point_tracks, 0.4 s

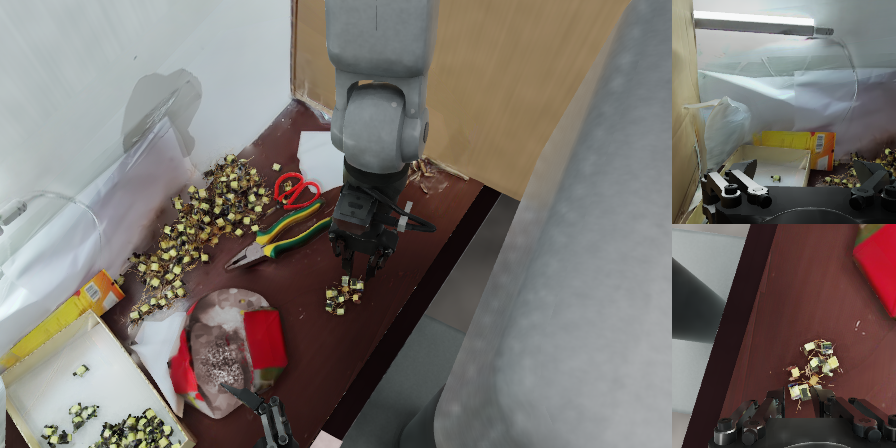R 34 77 829, -3 59 80, -95 -26 16, 25. L -150 211 593, -77 -36 53, 59 -71 38, 89. Camera 842, 0 -45 -89
0: (364.4, 228.1, 0.733)
1: (373.6, 279.4, 0.826)
2: (344.5, 271.1, 0.833)
10: (276.3, 489.8, 0.530)
11: (230.2, 379.3, 0.614)
12: (159.7, 465.9, 0.572)

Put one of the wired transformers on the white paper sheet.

0: (362.6, 233.7, 0.746)
1: (373.1, 283.2, 0.839)
2: (344.1, 280.5, 0.841)
